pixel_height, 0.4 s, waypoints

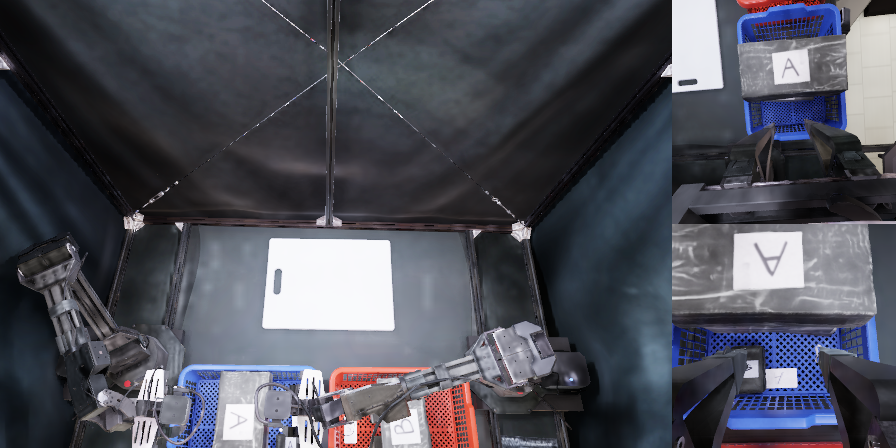R -79 1048 89, -56 83 0, 2 1 100, 43. L -300 1049 87, 45 89 0, -1 1 -100, 43. Camera 1255, 2 89 46, 100 -3 0

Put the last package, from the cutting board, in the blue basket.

R297411235501498501516 L169410236501500499516
